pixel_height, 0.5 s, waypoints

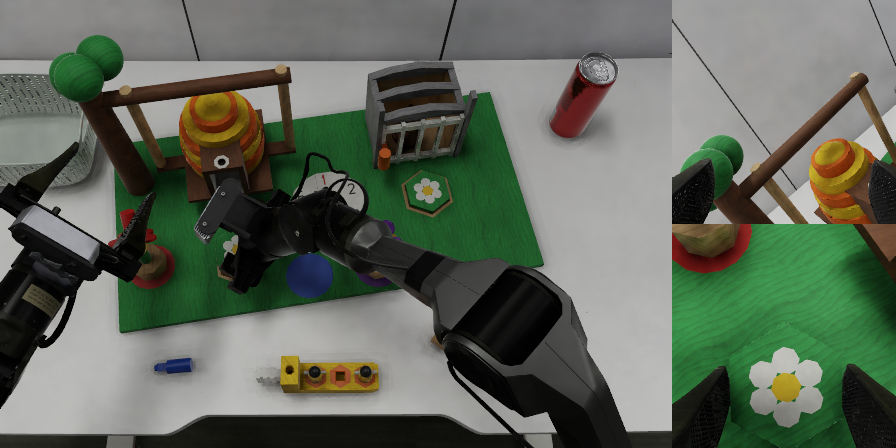R -135 838 342, -51 84 19, 36 1 93, 59. L -234 600 320, 36 11 93, 77 53 -36, 80. Camera 889, 0 91 41, 100 0 0

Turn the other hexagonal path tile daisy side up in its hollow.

R236247049502499500459 L109179290500500500501
